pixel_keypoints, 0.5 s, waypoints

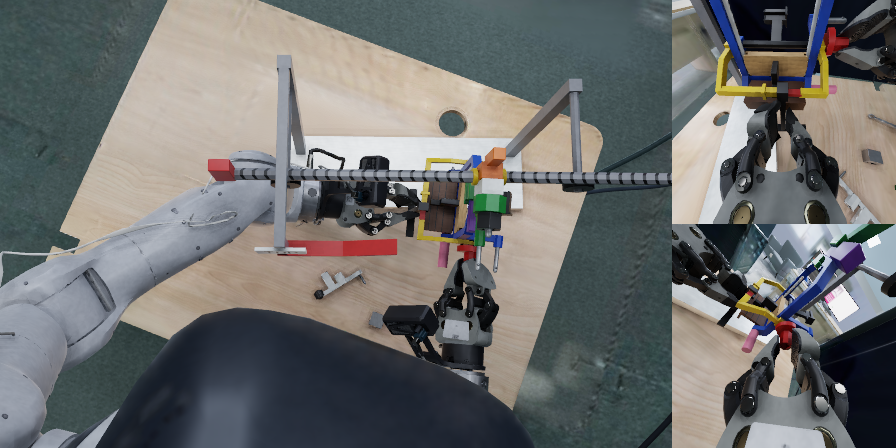R 186 58 931, 10 -97 21, 70 -8 -71, 16. L 116 -22 997, 97 10 21, -8 99 -13, 6. Camera 1092, 0 -16 -99

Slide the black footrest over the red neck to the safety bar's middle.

R626690501624561494637561507 L501449502577475501578455501
